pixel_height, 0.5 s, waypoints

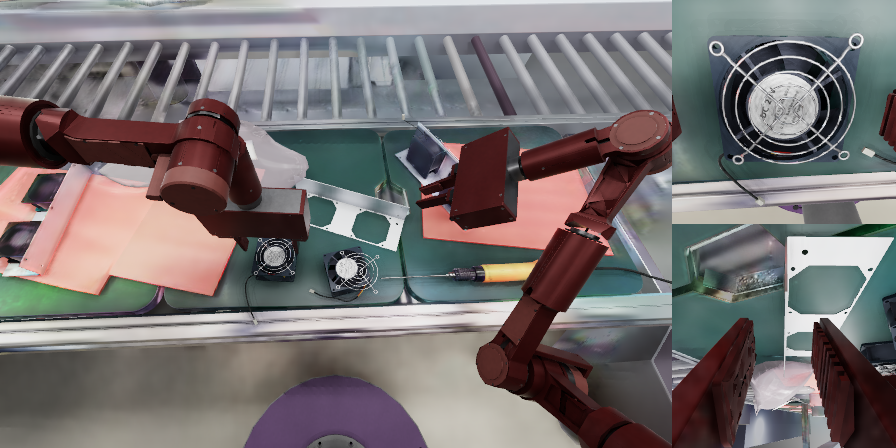R 179 478 321, -61 76 21, -32 0 -95, 25. L -123 509 231, 0 100 0, 100 0 -5, 92. Base. Head 0 62. Camera 584, 0 88 48, 100 0 0

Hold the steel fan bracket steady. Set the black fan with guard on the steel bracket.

R409208053500501500499 L275252039500501501500 B500500500 E500500
